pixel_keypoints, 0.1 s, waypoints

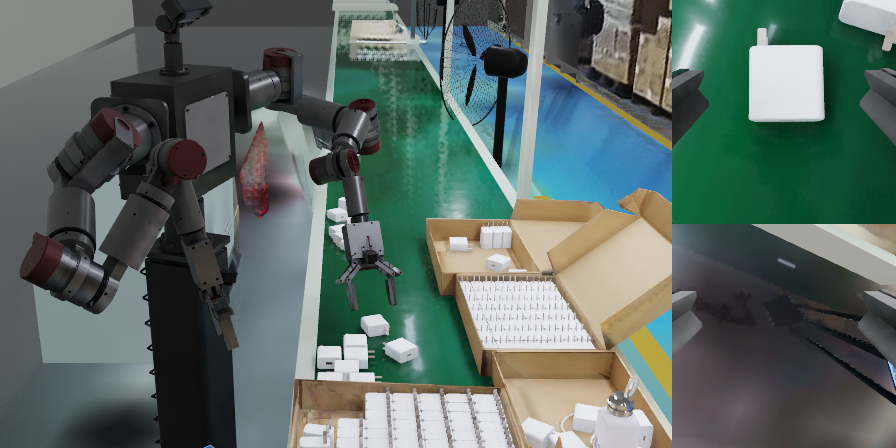R -197 216 1449, 26 94 23, 34 13 -93, 82. L 87 195 1816, 16 98 -15, -95 11 -29, 81. Camera 857, 0 -94 -34

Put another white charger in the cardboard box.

R373586500387665500399688500 L529554500515636499559626501
